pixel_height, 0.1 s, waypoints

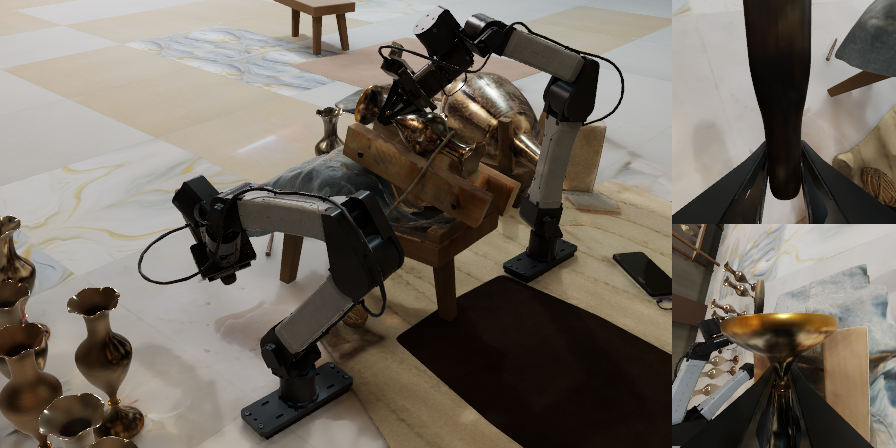R 95 464 1300, -76 65 -6, 44 57 70, 16. L -212 694 1115, -14 78 60, 89 -16 42, 33. Camera 851, 0 47 88, 100 0 0

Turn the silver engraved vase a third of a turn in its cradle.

R386117388491497505484 L219248193512502510467
